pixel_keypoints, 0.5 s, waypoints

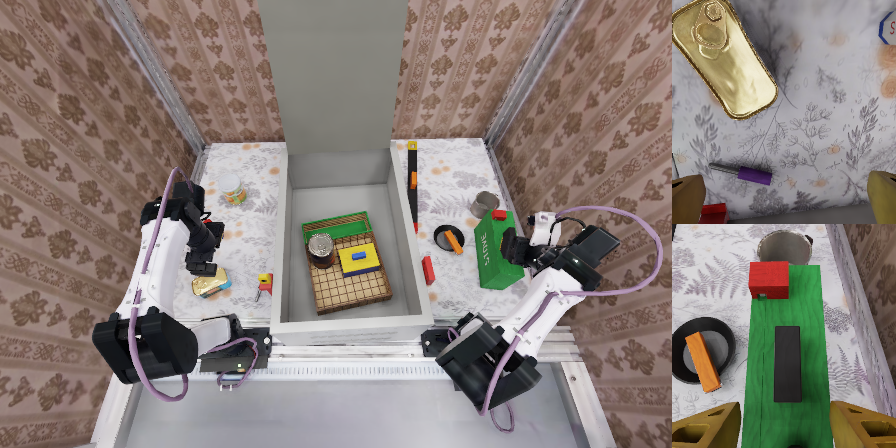R 464 49 728, 10 -26 96, 99 10 -8, 44. L -326 81 766, -6 43 90, 0 -90 43, 80. Camera 845, -3 -50 -87

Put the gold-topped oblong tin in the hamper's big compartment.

R709556500670527499693531500 L346551551362556536372596542
